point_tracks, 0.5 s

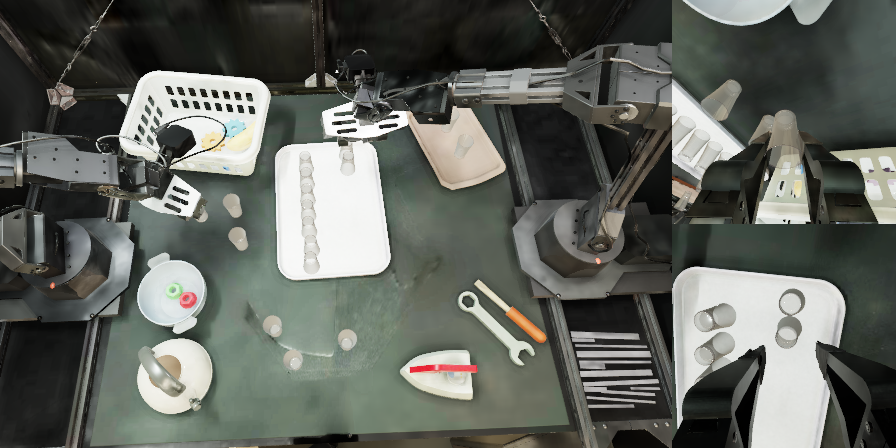R 36 -164 875, -18 13 98, 97 -15 19, 45. L -267 -28 839, 29 17 94, -88 -33 34, 31. Camera 842, 0 -41 -91
0: (369.5, 118.3, 0.758)
1: (338.0, 142.2, 0.869)
2: (370.1, 138.3, 0.882)
10: (149.7, 193.9, 0.727)
11: (183.0, 204.7, 0.848)
12: (204.2, 213.5, 0.831)

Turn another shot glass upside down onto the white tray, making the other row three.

0: (419.6, 93.7, 0.696)
1: (362.0, 115.8, 0.787)
2: (390.4, 105.6, 0.816)
10: (127.0, 151.8, 0.684)
11: (182.1, 172.5, 0.795)
12: (198.9, 174.3, 0.769)
